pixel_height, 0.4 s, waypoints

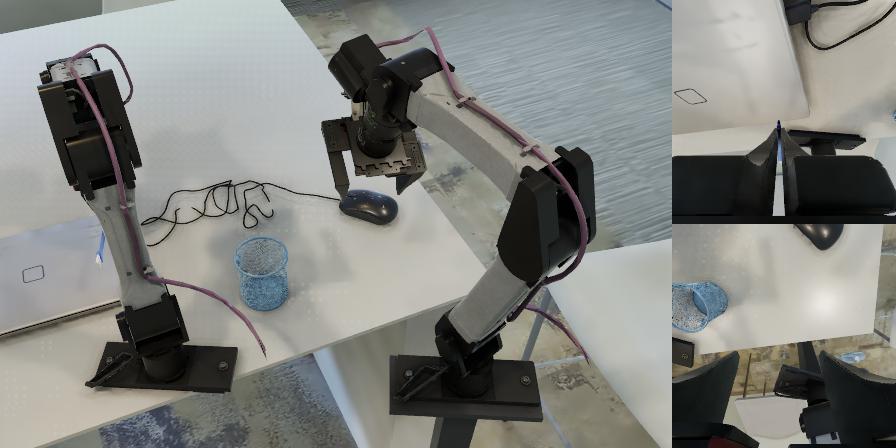R 52 717 778, -14 90 40, 97 4 24, 86. L -389 835 830, 0 99 -15, 100 1 9, 3. Camera 938, 0 71 70, 100 0 0

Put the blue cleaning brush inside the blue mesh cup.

R374188225498497502501 L132203150530499500497
